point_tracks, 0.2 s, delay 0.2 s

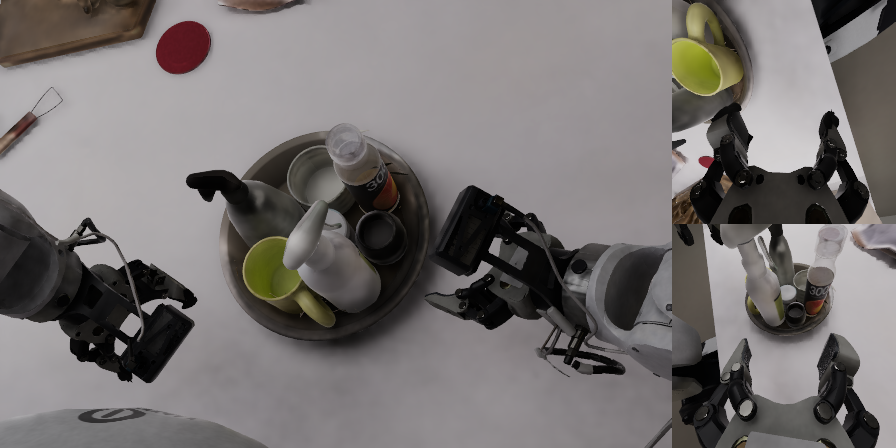R 116 33 711, -64 -14 75, 46 -85 24, 94. L -201 120 790, 46 41 79, -56 82 -11, 96. Camera 859, -26 -30 -92
0: (556.1, 280.2, 0.621)
1: (427.1, 306.5, 0.698)
2: (475.1, 208.9, 0.725)
10: (76.8, 296.0, 0.696)
11: (126.1, 375.4, 0.784)
12: (186.9, 288.1, 0.797)

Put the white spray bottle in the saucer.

done
